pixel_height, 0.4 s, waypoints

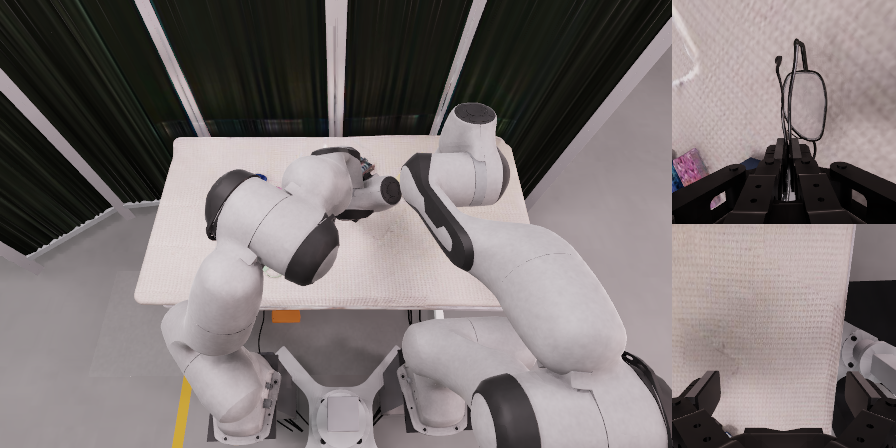R 240 826 477, 0 100 -4, 4 -4 -100, 85. L 5 1059 639, -39 84 37, 59 54 -61, 3. Camera 1122, 0 88 48, 100 0 0

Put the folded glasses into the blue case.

L319218067456499454497
